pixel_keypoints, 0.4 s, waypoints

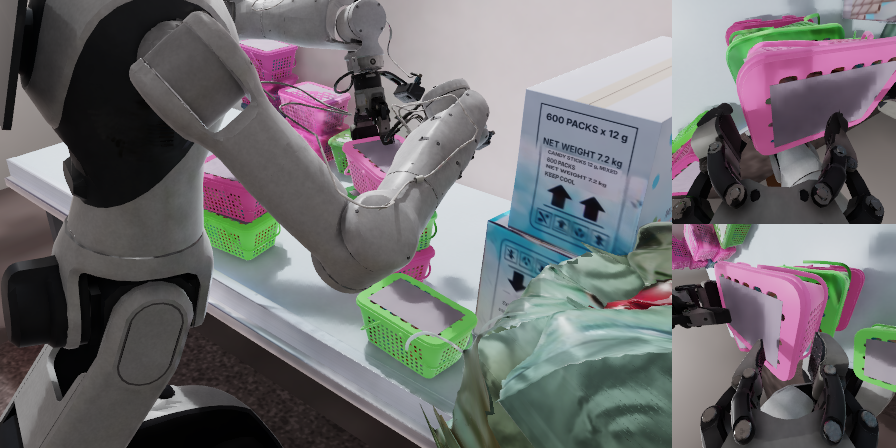R 146 -97 1281, -15 26 95, 38 90 -19, 52. L 84 -167 1409, 16 97 17, 38 10 -92, 96. Camera 833, -1 -87 -49

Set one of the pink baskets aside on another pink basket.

R588381516564393514578439515 L537298487557386489534387486
